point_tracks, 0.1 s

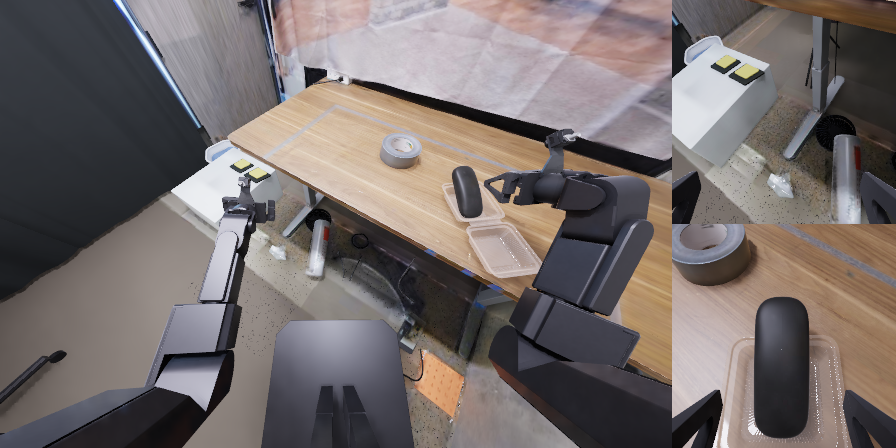R 410 -102 461, -12 -33 94, 99 -10 9, 75. L -271 -74 630, -12 -46 88, 98 6 17, 100. Base. Camera 471, 2 -52 -85
0: (565.0, 190.4, 0.349)
1: (485.5, 184.0, 0.457)
2: (520.6, 180.8, 0.466)
10: (244.1, 217.2, 0.525)
11: (273.7, 203.3, 0.640)
12: (236.1, 200.5, 0.621)
base: (0.000, 0.000, 0.000)

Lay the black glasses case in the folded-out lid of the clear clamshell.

0: (565.3, 190.1, 0.348)
1: (485.2, 183.8, 0.456)
2: (520.8, 180.6, 0.465)
